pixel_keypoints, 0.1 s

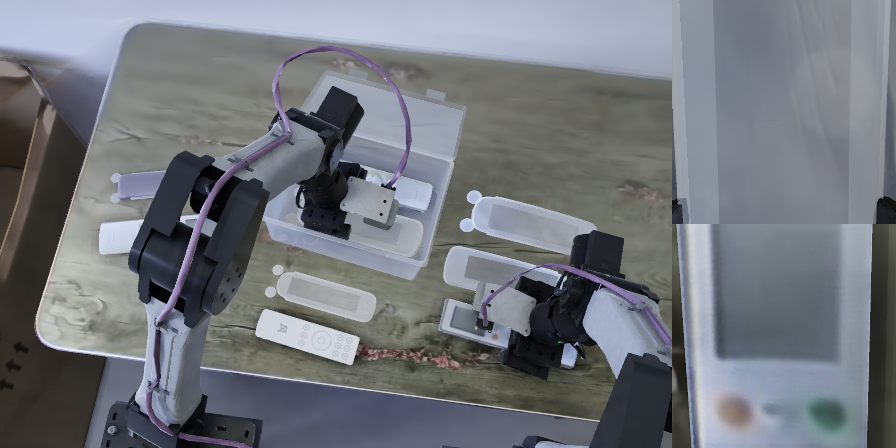R 254 157 936, -29 26 92, 29 -89 34, 76. L 18 -9 1000, 29 42 86, -29 89 -34, 58. Camera 949, 0 -36 -93

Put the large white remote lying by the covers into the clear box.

R723645500 L487438500505521503516466498
